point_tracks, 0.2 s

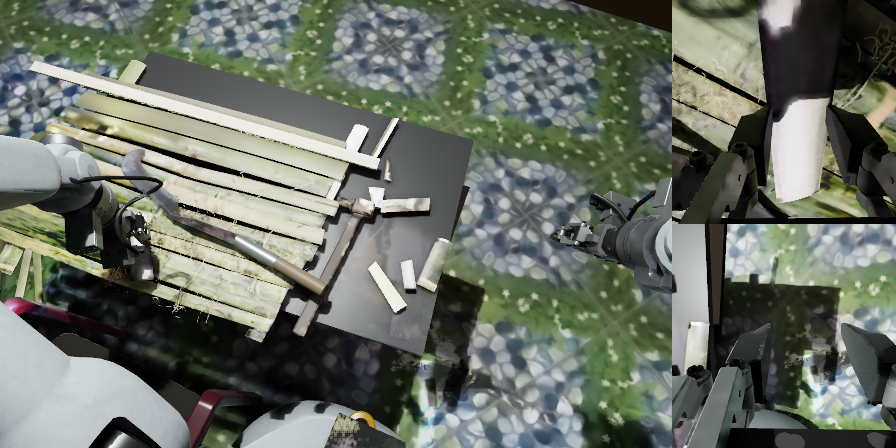R 409 31 852, -8 1 100, 93 36 7, 46. L -386 46 940, 1 39 92, -98 20 -8, 35. Camera 914, 0 -39 -92
0: (608.5, 243.3, 0.732)
1: (548.5, 234.6, 0.849)
2: (581.7, 247.9, 0.854)
10: (113.5, 223.8, 0.829)
11: (125.9, 250.3, 0.938)
12: (154.0, 244.6, 0.942)

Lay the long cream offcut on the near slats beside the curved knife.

0: (608.4, 243.3, 0.732)
1: (548.3, 234.6, 0.850)
2: (581.9, 247.9, 0.854)
10: (117.6, 227.2, 0.844)
11: (138.0, 251.0, 0.954)
12: (148.1, 249.0, 0.955)
